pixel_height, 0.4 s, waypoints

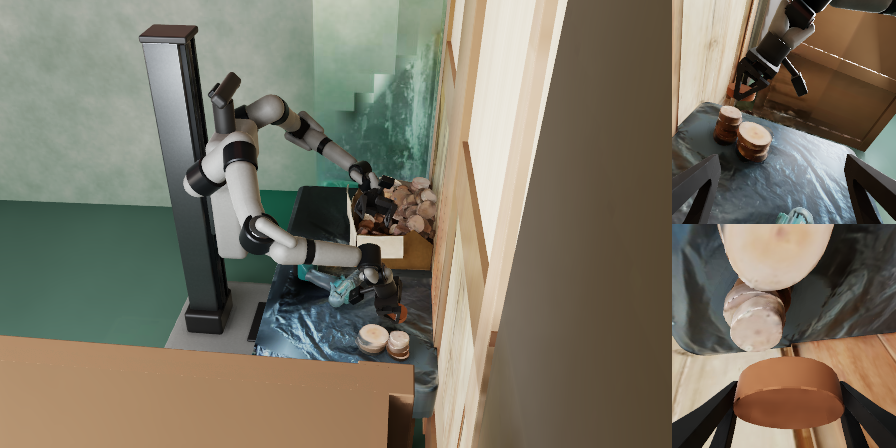R 168 1159 1255, 33 94 8, 12 -13 98, 61. L 124 1048 1556, -7 7 -100, -94 -34 4, 79. Camera 1311, 0 56 83, 100 0 0

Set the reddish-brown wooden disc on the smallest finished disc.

R397317145492499499493 L376220263500500500500
